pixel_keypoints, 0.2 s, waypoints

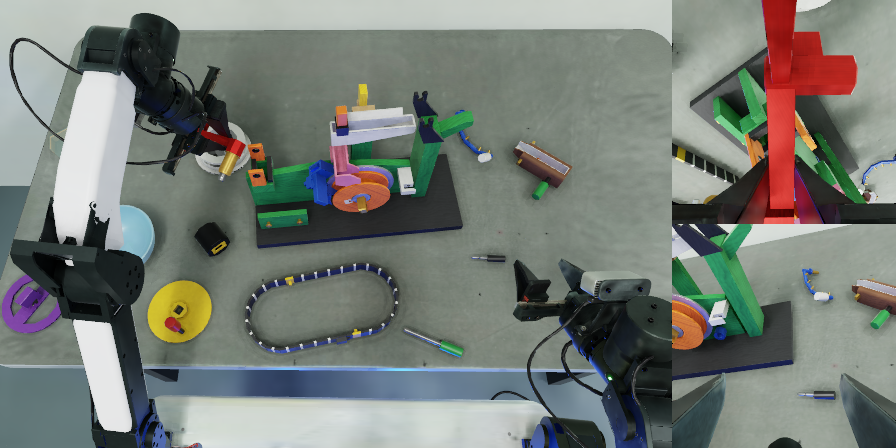R 287 60 685, -22 -59 78, 96 1 28, 69. L -175 -128 775, 39 27 88, 39 -92 11, 14. Camera 851, -1 -43 -90

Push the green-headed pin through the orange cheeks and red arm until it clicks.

R759663500677565499732564501 L346319467406361466403380467
